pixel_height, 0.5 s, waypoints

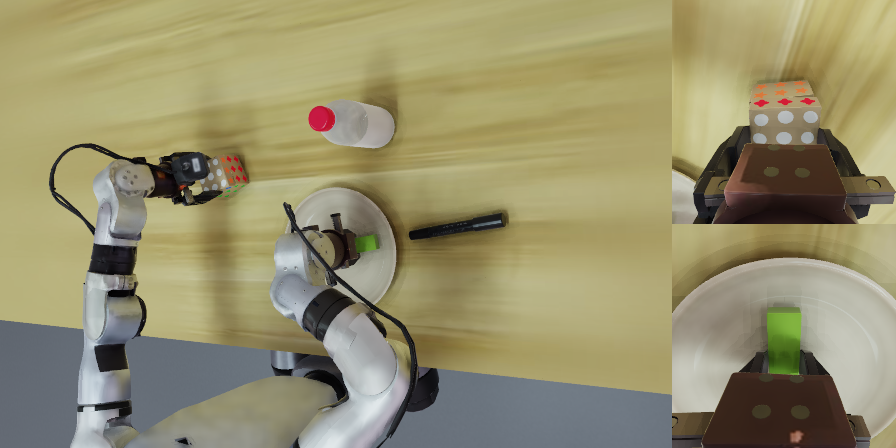R -404 767 -107, -8 100 -3, 24 -1 -97, 22. L -648 730 -4, 13 99 6, -38 0 92, 54. Camera 785, -49 87 -9, 87 49 0

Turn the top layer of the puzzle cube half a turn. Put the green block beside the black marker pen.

R339249061500500500488 L198188102500500500476
